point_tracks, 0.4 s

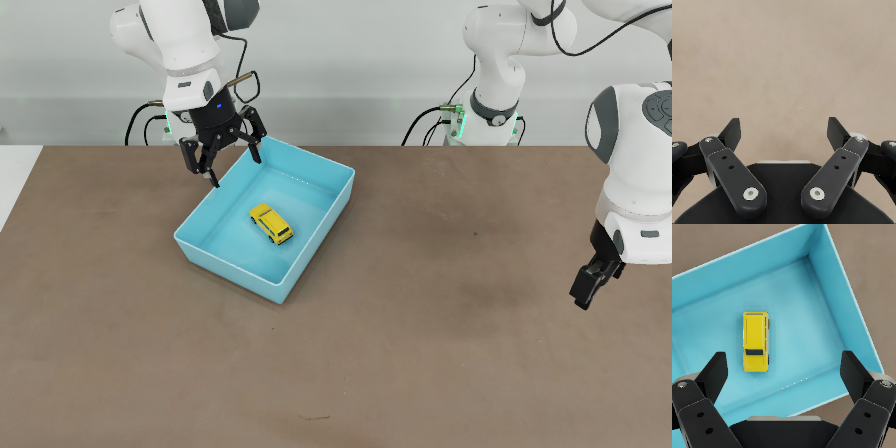R -178 -90 915, 21 77 60, -76 52 -40, 88. L 424 108 820, 11 69 71, -78 51 -38, 88. Camera 893, 1 -59 -80
0: (214.0, 114.8, 0.843)
1: (261.8, 160.5, 0.936)
2: (212.2, 188.9, 0.894)
10: (618.3, 241.1, 0.734)
11: (577.0, 309.5, 0.799)
12: (615.4, 272.6, 0.840)

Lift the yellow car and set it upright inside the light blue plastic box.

done
